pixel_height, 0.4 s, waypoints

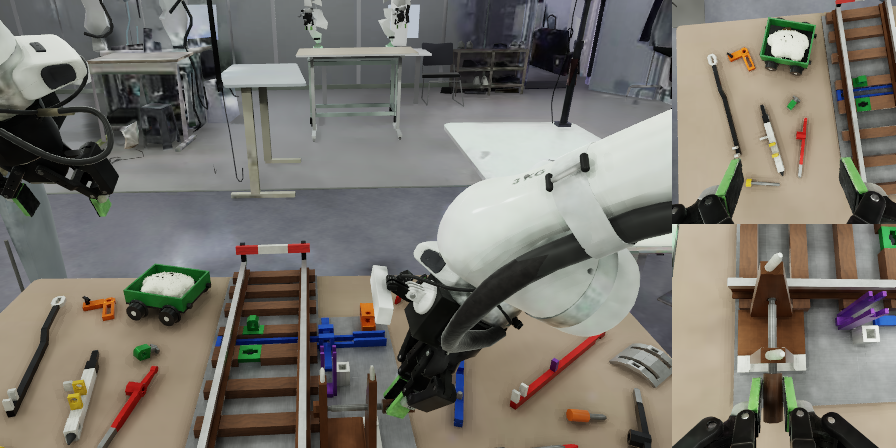R 74 470 469, -50 86 -2, -5 0 100, 17. L -333 248 563, 1 89 45, 100 0 -2, 82. Camera 557, 0 43 90, 100 1 0

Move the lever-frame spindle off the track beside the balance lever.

R442398087500500500484 L071212309500500500500
